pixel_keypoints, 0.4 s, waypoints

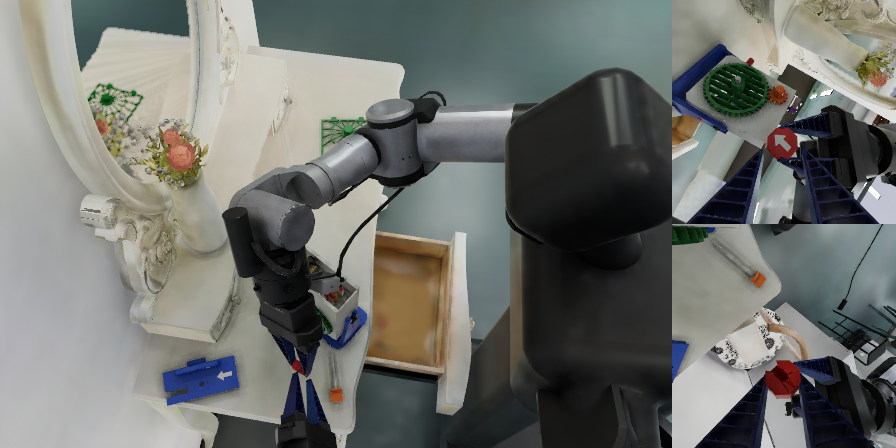R -58 237 911, 17 84 52, 72 26 -65, 31. L -56 259 899, -17 -77 62, -49 -48 -73, 40. Camera 1124, 0 -49 -87

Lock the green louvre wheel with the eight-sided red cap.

R450631500461708489469716511 L476830513454711510476728514
